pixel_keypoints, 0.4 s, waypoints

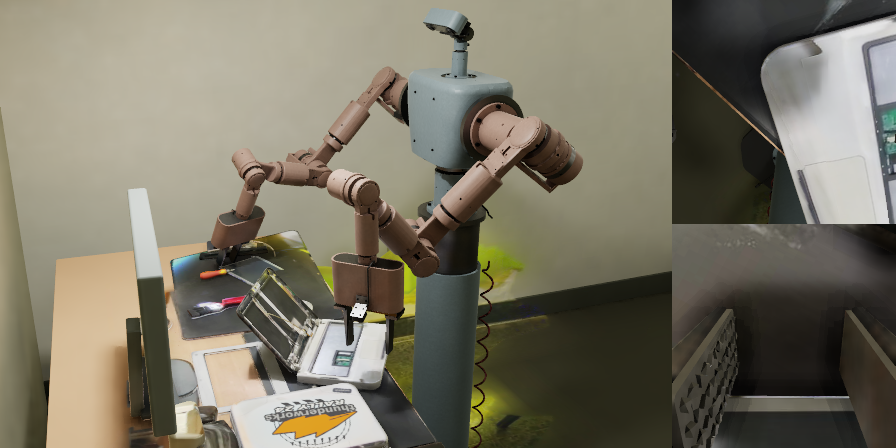R -327 105 2199, -33 71 62, 73 -22 65, 37. L 69 246 1532, 4 94 34, -89 -12 44, 82. Camera 873, 0 -94 -34

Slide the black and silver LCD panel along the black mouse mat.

R409511498392556500406550497 L532598500
